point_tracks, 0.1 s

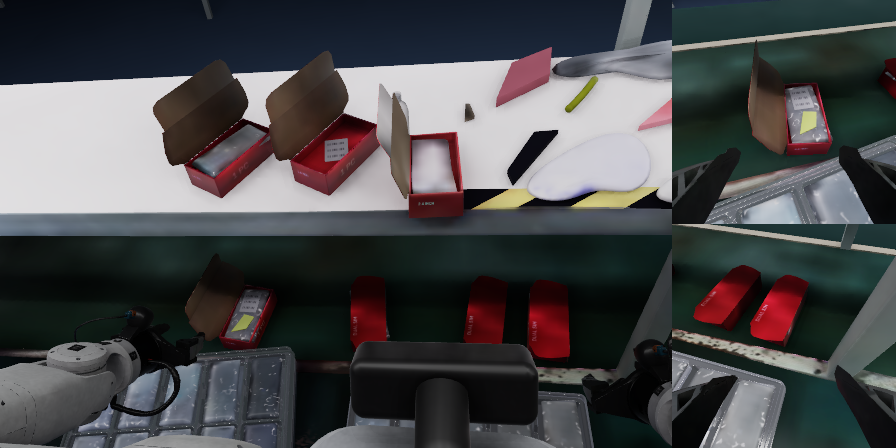R 423 227 871, 0 -1 100, 98 -19 0, 82. L -281 198 1045, 33 -9 94, 94 14 -31, 81. Camera 1006, -13 -69 -71
0: (658.3, 398.1, 0.751)
1: (581.1, 379.4, 0.871)
2: (646.9, 367.0, 0.870)
10: (139.2, 352.5, 0.932)
11: (206.1, 338.1, 1.029)
12: (158.7, 326.8, 1.061)

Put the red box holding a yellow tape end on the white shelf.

0: (658.4, 398.2, 0.751)
1: (581.1, 379.4, 0.871)
2: (647.2, 367.0, 0.870)
10: (145.0, 357.6, 0.956)
11: (208.8, 343.6, 1.055)
12: (161.1, 333.7, 1.085)
